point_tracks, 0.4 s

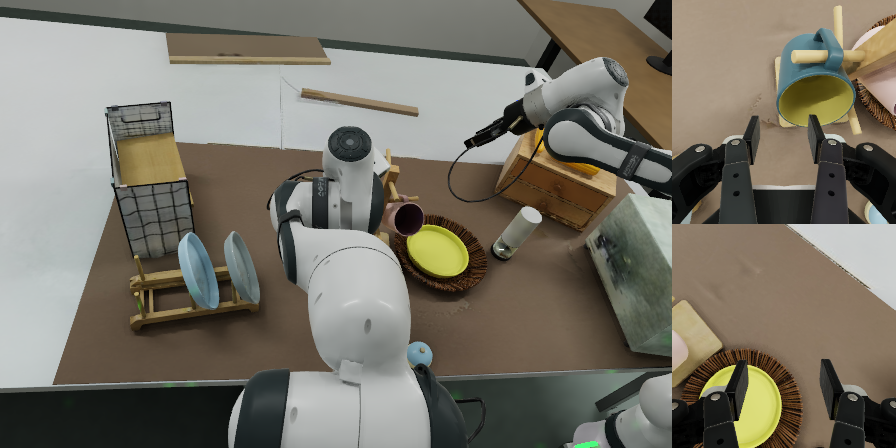R 348 -213 1130, -53 22 82, 68 -48 56, 57. L 18 -34 1030, -2 26 96, 99 13 -2, 45. Camera 966, 18 -65 -74
0: (515.1, 119.9, 1.032)
1: (466.6, 145.3, 1.109)
2: (482.0, 133.9, 1.152)
10: (345.7, 192.0, 0.914)
11: (357.8, 211.2, 1.029)
12: (329.8, 207.6, 1.030)

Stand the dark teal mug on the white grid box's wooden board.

0: (504.5, 122.1, 1.004)
1: (455.3, 151.3, 1.071)
2: (466.5, 136.5, 1.119)
10: (343.1, 190.1, 0.916)
11: (355.8, 208.1, 1.031)
12: (327.9, 204.8, 1.033)
